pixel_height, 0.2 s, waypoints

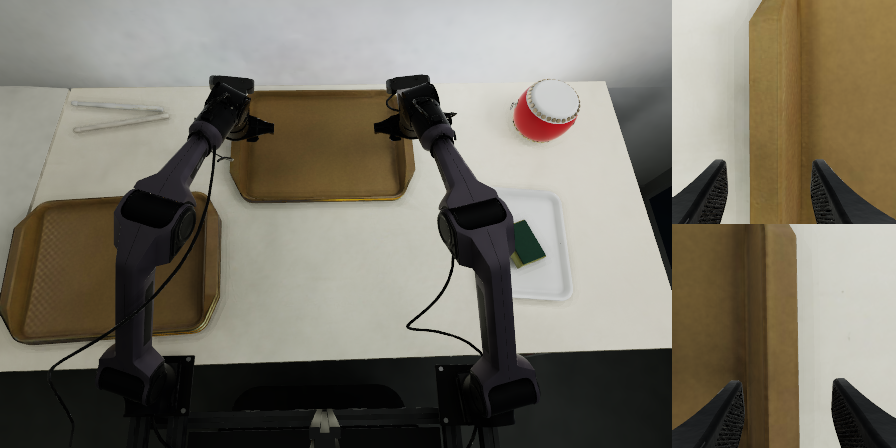R 192 853 561, 13 93 34, 99 -15 4, 46. L -204 853 551, -14 93 34, 99 14 2, 46. Camera 942, 2 93 36, 100 -2 0

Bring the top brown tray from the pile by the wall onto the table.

R407133059503500501501 L238135058503499499501
